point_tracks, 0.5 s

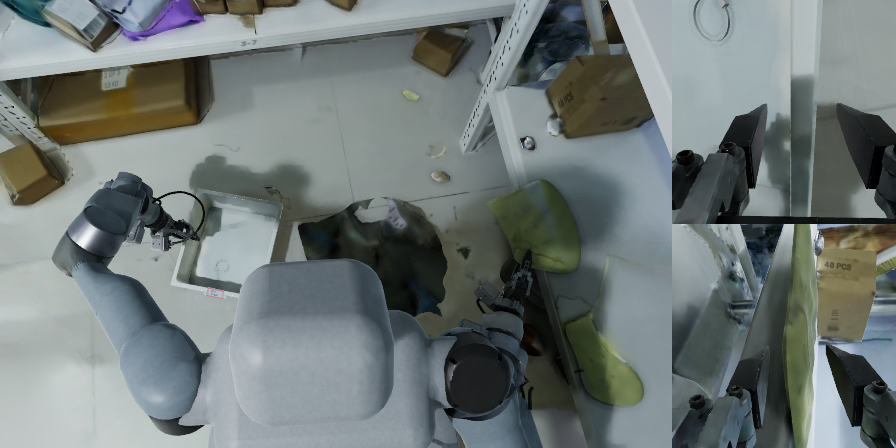R 432 77 1239, 40 -79 46, 7 -47 -88, 39. L -420 42 1569, 33 36 88, -93 -6 37, 45. Camera 1554, -1 -32 -95
0: (511.9, 303.0, 1.184)
1: (520.4, 263.1, 1.265)
2: (530.2, 252.2, 1.213)
10: (165.7, 223.7, 1.464)
11: (181.5, 237.7, 1.581)
12: (200.1, 239.2, 1.557)

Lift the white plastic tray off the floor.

0: (514.2, 298.7, 1.190)
1: (522.6, 259.3, 1.271)
2: (532.6, 248.3, 1.218)
10: (168.4, 225.3, 1.474)
11: (184.1, 239.0, 1.591)
12: (202.6, 240.5, 1.567)
